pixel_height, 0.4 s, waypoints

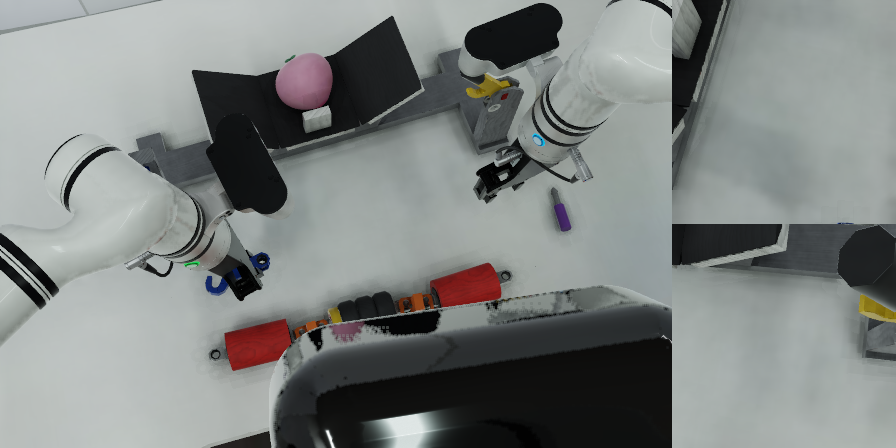R 183 846 382, -12 99 7, 89 8 44, 30. L -95 860 293, 21 97 15, 48 3 -88, 16. Camera 922, 0 93 37, 100 0 0

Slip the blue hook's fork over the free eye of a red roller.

R522176069501518497501 L215303063496511507484
